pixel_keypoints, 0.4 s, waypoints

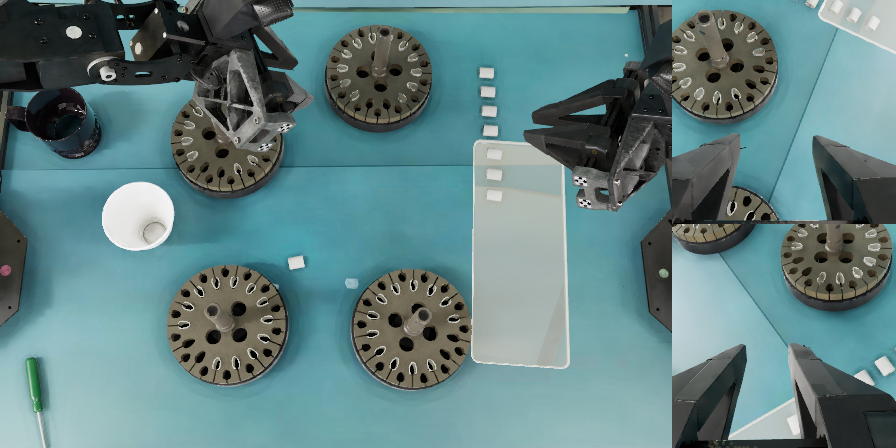R 204 -96 661, -78 -19 60, 50 -76 41, 22. L -37 -142 644, 66 -4 75, 38 88 -29, 38. Camera 797, 1 -28 -96

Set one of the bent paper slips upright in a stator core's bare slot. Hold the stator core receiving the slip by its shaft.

R788296553680321592701295585 L510134576564215600538160592
